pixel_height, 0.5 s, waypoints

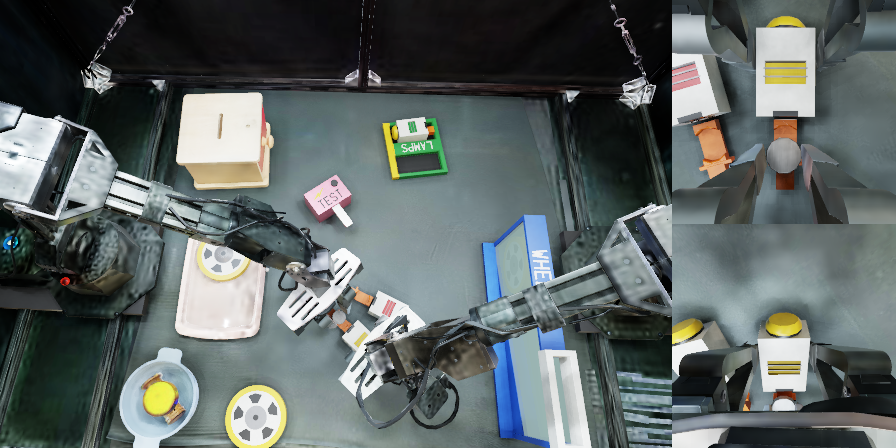R 49 760 68, -13 99 12, -70 -1 -72, 39. L -1 749 118, 23 95 -21, -69 1 -72, 23. Camera 784, -1 93 36, 100 1 0

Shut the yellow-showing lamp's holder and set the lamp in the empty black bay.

R368346024500500500461 L338316028500500500477
